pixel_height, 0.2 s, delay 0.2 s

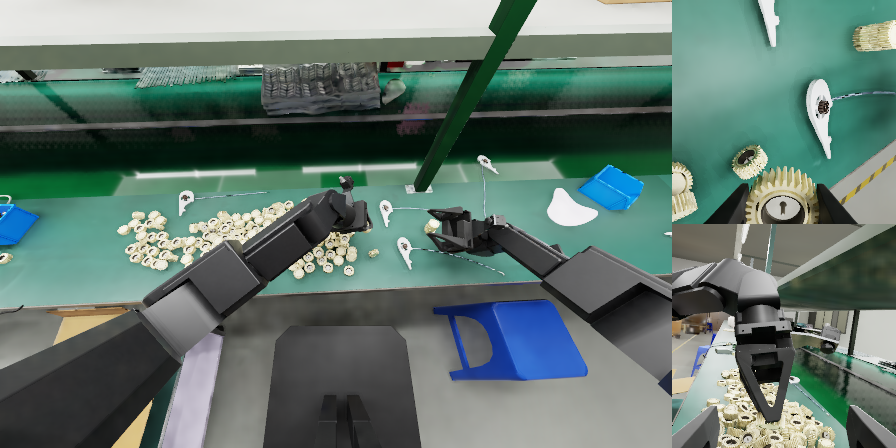R 237 451 262, -92 -36 12, 18 -14 97, 59. L 79 508 286, 62 77 15, 79 -59 -17, 30. Base. Camera 641, 0 87 50, 100 0 0

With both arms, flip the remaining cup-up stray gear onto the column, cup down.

R433222191501500499501 L361222163498505468493
